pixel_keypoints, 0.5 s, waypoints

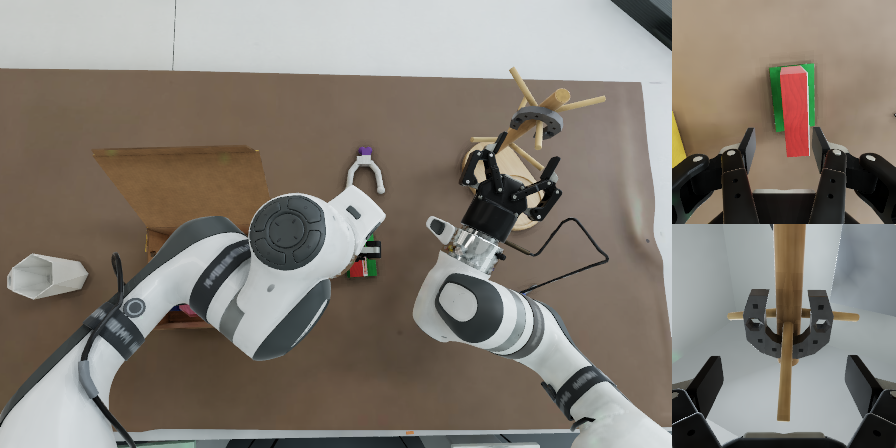R 314 -128 552, 45 -89 -9, -89 -46 6, 88. L 18 55 637, 18 15 97, 98 -2 -18, 55. Camera 751, 2 -15 -99

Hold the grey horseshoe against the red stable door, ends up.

R655483517720407525657365525 L509534506540538504498544505
